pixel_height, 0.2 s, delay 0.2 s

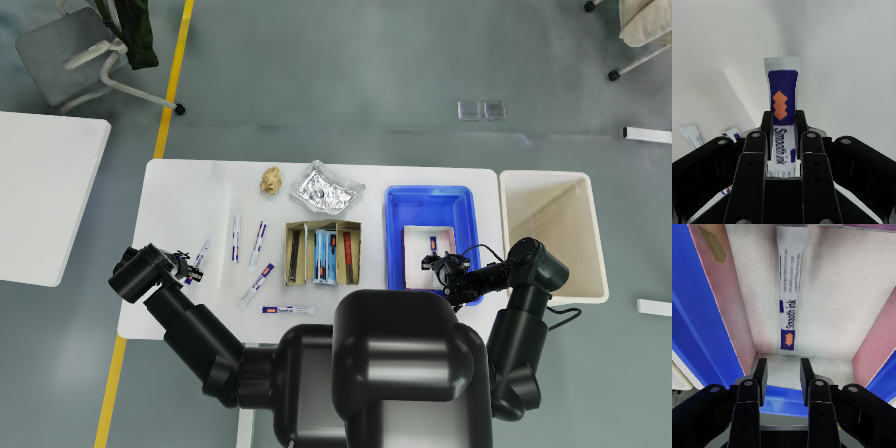R 316 1252 292, 6 85 52, -100 8 -1, 32. L -421 1258 248, 7 99 14, -92 1 40, 20. Camera 1351, 0 95 30, 100 0 0

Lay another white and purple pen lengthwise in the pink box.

R443253120501500500501 L189266121502499500480
